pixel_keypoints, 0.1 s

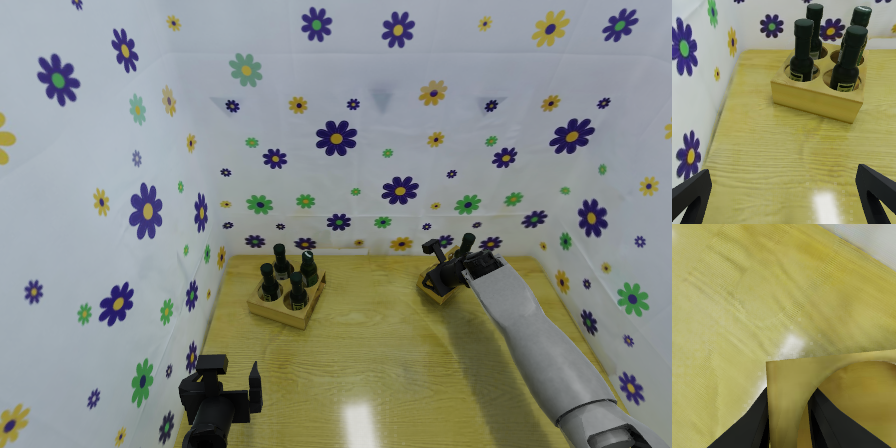R 261 162 939, -35 30 89, 81 -38 45, 22. L -202 279 637, -5 -32 95, 100 -1 5, 89. Base. Camera 808, 0 -74 -67

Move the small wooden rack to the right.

R623574504593585513599580501 L377800500424715500367718500 B500500500
